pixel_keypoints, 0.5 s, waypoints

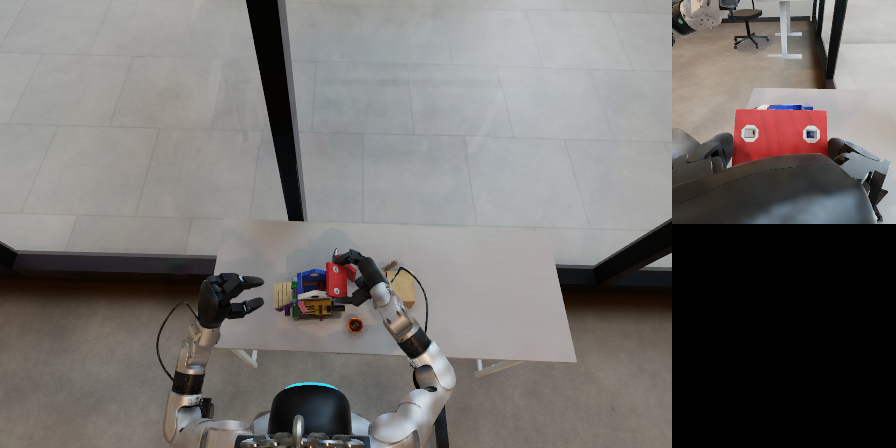R 4 135 973, -93 23 30, -5 -87 49, 83, tips -24 36 130, -29 130 125, -51 43 53. L -158 140 827, 92 -18 34, 13 -68 -72, 63, tips 22 41 129, 20 109 127, 47 33 51. Camera 1110, 2 -45 -89

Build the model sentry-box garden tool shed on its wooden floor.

R544569505499600523497565499i500500500m500500500 L363623500423583497424619503t500501500i500499500
